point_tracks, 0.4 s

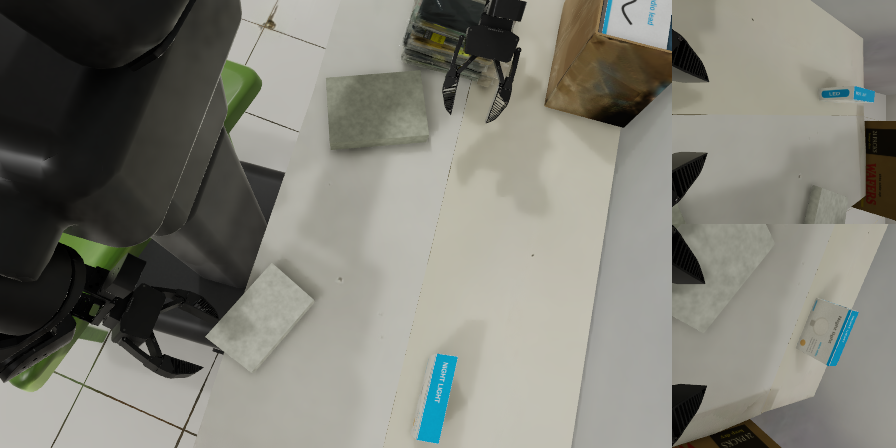R -196 191 848, 82 45 35, -16 78 -61, 79. L 227 -185 926, -20 92 34, -96 -25 11, 59. Camera 969, 0 -28 -96
0: (137.6, 316.2, 0.806)
1: (219.8, 318.1, 0.878)
2: (200.4, 376.0, 0.818)
10: (489.8, 43.0, 0.885)
11: (446.1, 110.2, 0.930)
12: (491.8, 120.8, 0.922)

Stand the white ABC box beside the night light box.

0: (116.8, 324.1, 0.820)
1: (201.0, 319.7, 0.884)
2: (188.5, 369.2, 0.816)
10: (489.9, 43.0, 0.885)
11: (445.8, 110.0, 0.930)
12: (492.2, 120.9, 0.922)
